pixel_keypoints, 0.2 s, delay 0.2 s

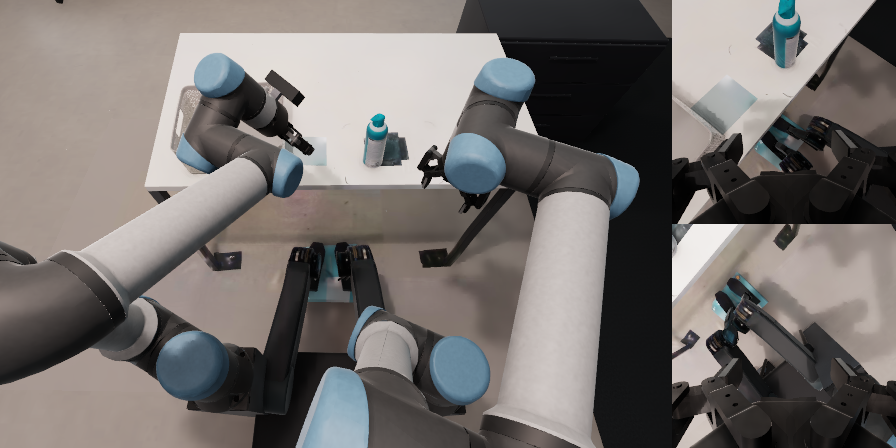R 228 -58 745, -4 50 86, 74 59 -31, 85. L -91 -201 851, 38 16 91, 66 64 -39, 85. Camera 923, 1 -49 -87

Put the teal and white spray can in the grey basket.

R627403500 L477334616519365589495329585
